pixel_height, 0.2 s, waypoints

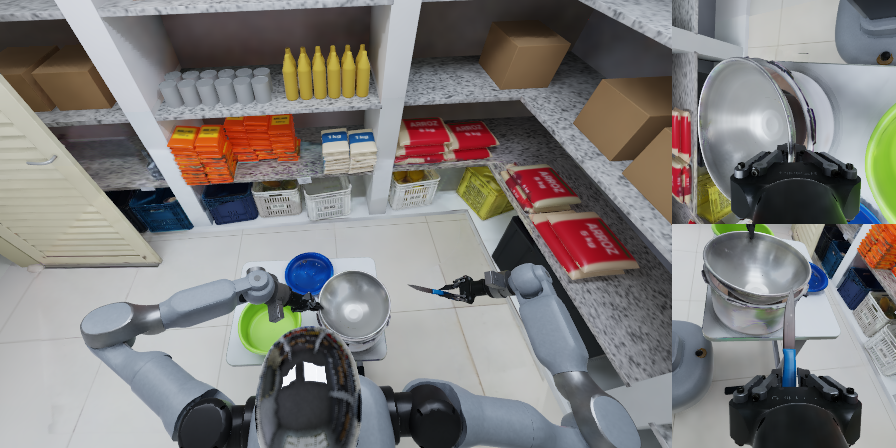R 359 995 482, -61 75 26, 13 -23 97, 20. L -71 1036 442, 60 80 11, -78 61 -16, 9. Camera 1205, -1 78 63, 100 2 0

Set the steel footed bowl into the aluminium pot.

R441293210500500500480 L321311153499500500491
